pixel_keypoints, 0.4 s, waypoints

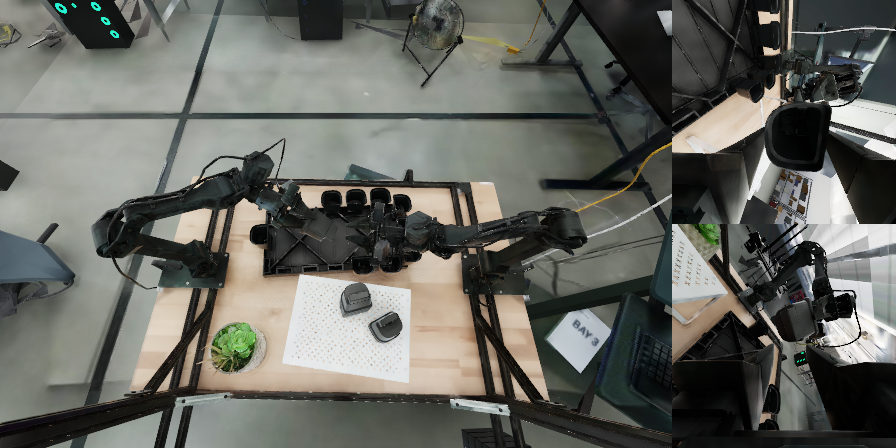R 39 21 755, -97 -12 22, -2 -83 -55, 36. L -76 -7 753, 87 47 15, 36 -40 -84, 61. Camera 941, 0 -43 -90

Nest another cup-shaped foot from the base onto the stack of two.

R573517484527529441530513415 L449473503488497459487515449
